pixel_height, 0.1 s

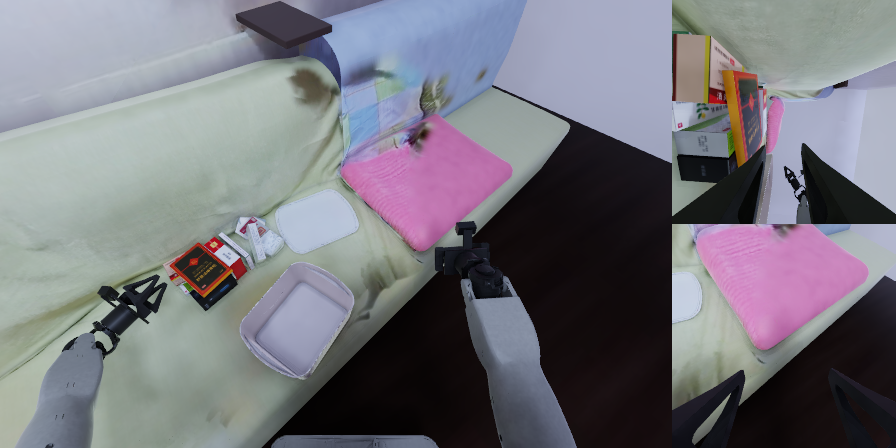R 336 719 445, 6 60 80, 99 -13 1, 89. L -473 747 354, 50 3 86, -3 -100 5, 37. Base. Camera 901, 0 80 59, 100 -1 0

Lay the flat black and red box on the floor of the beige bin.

R454250179 L159283152500500500501 B500500500
